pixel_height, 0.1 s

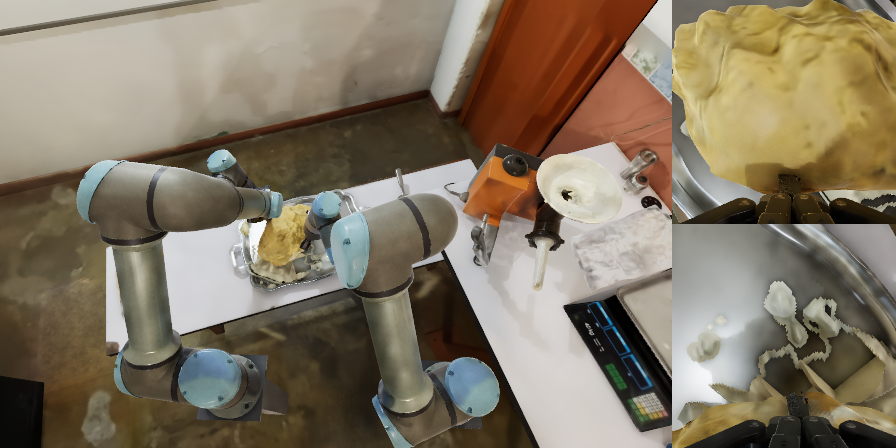R -91 1174 565, -24 97 11, -44 -1 -90, 0. L -237 1165 646, 30 95 -9, -30 1 -95, 0. Camera 1283, 0 88 47, 100 0 0

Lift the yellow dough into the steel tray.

R311238115502495501500 L272220116499496499500
